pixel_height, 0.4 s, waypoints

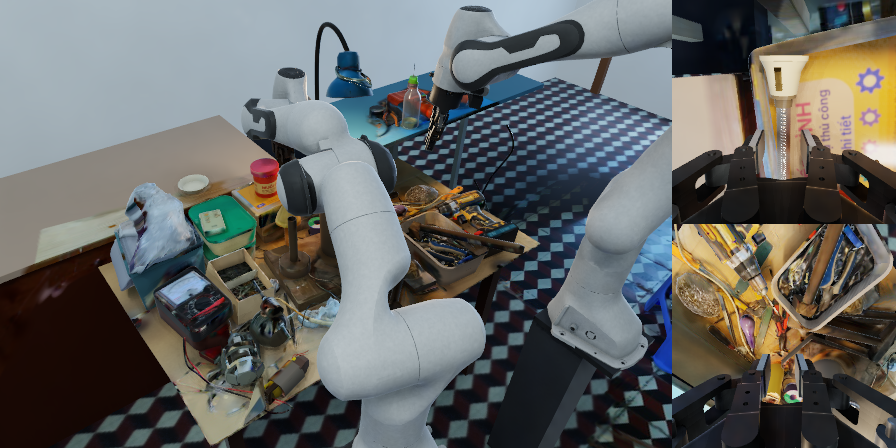R 243 614 1122, -17 99 3, -17 0 -99, 23. L -158 778 1264, -15 97 21, 52 26 -81, 32. Camera 931, 0 62 79, 100 0 0

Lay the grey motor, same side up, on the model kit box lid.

R431141318500500500500 L286147239500498500500
